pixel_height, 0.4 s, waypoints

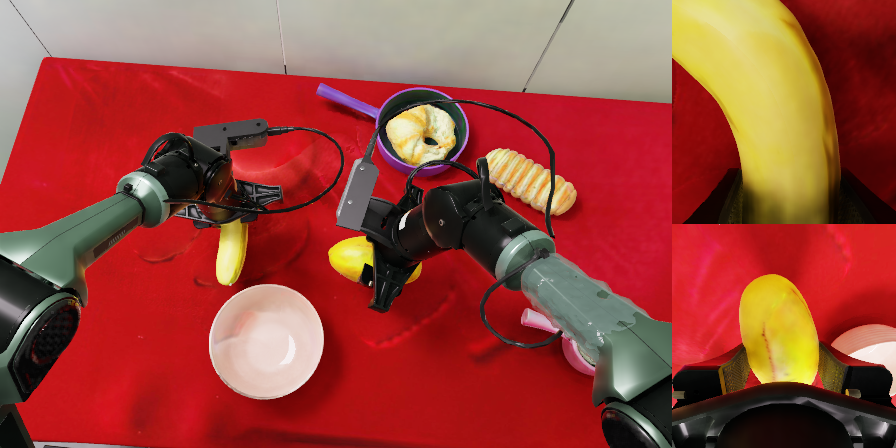R 50 741 233, -32 94 7, -31 -4 -95, 58. L -149 799 315, 5 100 7, 99 -6 11, 37. Camera 863, 0 93 36, 100 0 0

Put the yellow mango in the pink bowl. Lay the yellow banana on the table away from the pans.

R291312140505502504496 L167276057499492501495
